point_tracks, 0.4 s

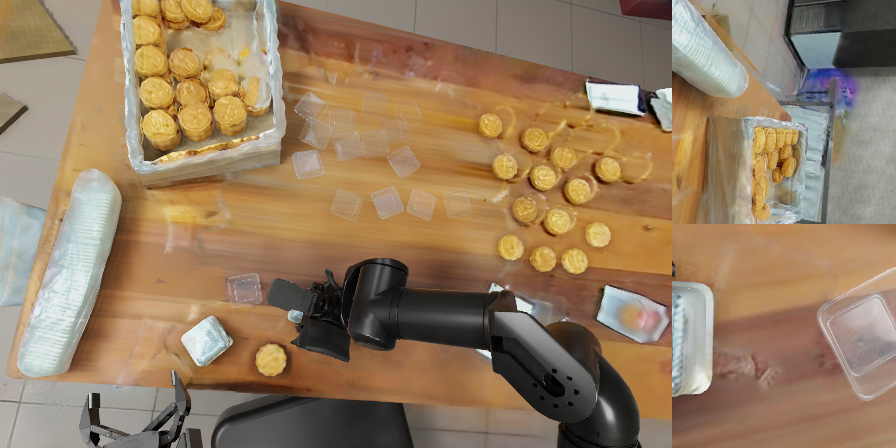R -63 182 920, -38 12 92, 30 -92 25, 71. L -303 224 638, -27 -88 39, 96 -20 21, 105. Camera 948, 19 -20 -96
0: (327.2, 311.9, 0.810)
1: (300.3, 328.9, 0.909)
2: (313.5, 288.1, 0.932)
10: (141.1, 461.5, 0.592)
11: (177.0, 362.5, 0.652)
12: (89.1, 385.1, 0.625)

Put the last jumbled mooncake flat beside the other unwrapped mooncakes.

0: (328.9, 312.3, 0.803)
1: (301.5, 329.6, 0.901)
2: (314.8, 288.5, 0.924)
